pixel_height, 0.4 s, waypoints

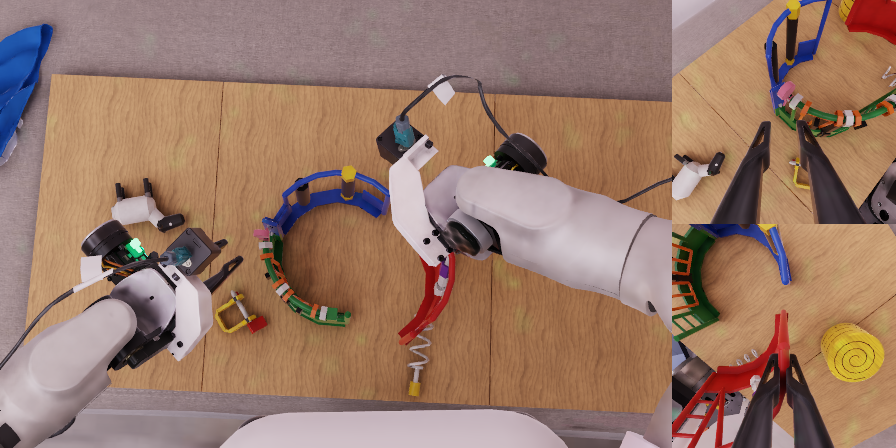R 87 873 166, -23 96 16, 72 6 70, 6. L -104 889 128, 57 64 52, 67 0 -74, 19. Camera 1058, 0 98 18, 100 0 0

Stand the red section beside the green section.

R410206128502534494494 L226256169500500500499
